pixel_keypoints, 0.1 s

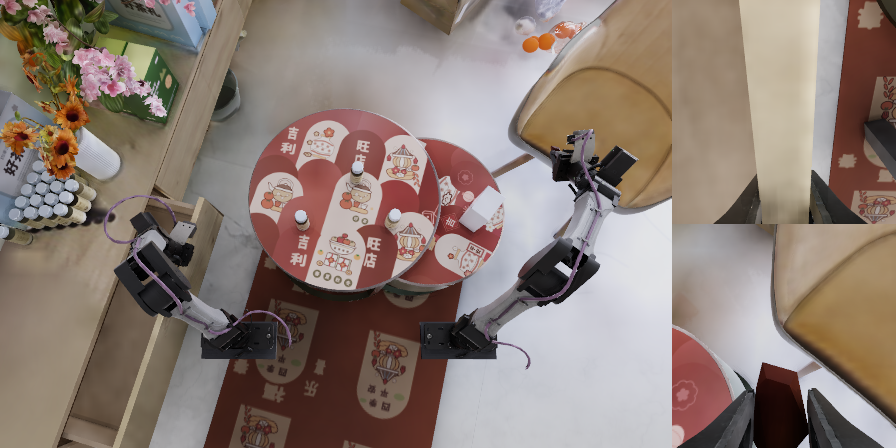R 608 -191 1165, -9 -58 81, 99 -9 4, 27. L -468 98 1314, 0 22 97, 96 26 -6, 19. Camera 1262, 0 -25 -97

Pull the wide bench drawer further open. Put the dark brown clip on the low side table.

R733438502706405502713404501 L341541496359553496352551496
